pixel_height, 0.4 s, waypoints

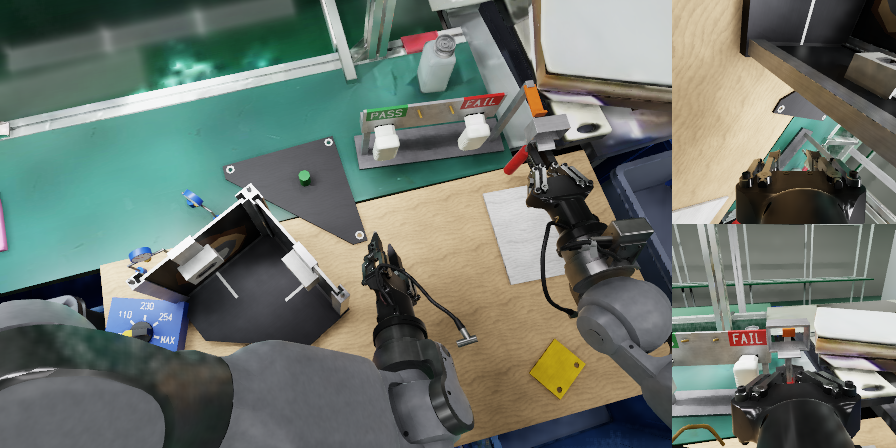R 311 622 323, -14 28 95, 99 0 15, 8. L 73 673 172, -4 57 82, -68 -62 40, 36. Camera 768, 0 96 29, 100 0 0

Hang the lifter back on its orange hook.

R532140144500500501492 L383243095500500500501
